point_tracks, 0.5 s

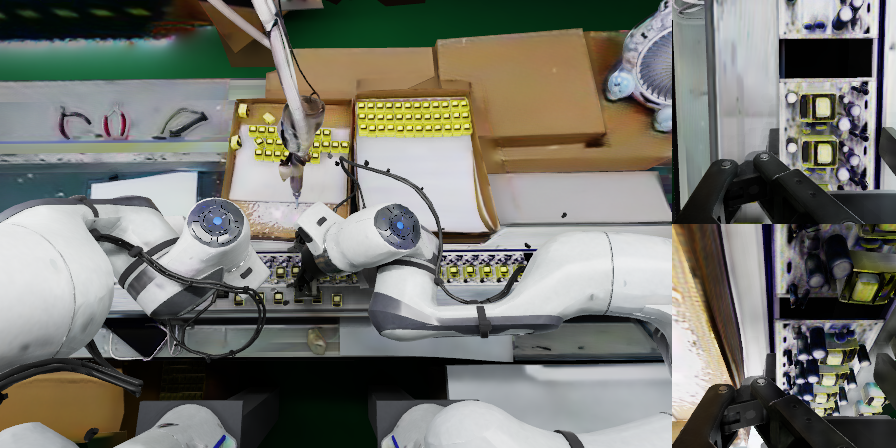R -93 93 787, -53 26 81, 1 96 -29, 72. L -235 96 791, -24 30 92, -2 -95 30, 72. Camera 762, -1 -29 -96
0: (320.0, 257.8, 0.690)
1: (292.6, 246.9, 0.801)
2: (291.5, 290.1, 0.774)
10: (223.3, 257.2, 0.680)
11: (226.8, 248.1, 0.805)
12: (223.6, 291.2, 0.777)

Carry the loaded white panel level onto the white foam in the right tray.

0: (320.0, 258.9, 0.688)
1: (292.3, 257.8, 0.793)
2: (291.7, 280.6, 0.778)
10: (223.4, 257.8, 0.677)
11: (226.2, 258.2, 0.795)
12: (224.5, 281.5, 0.780)
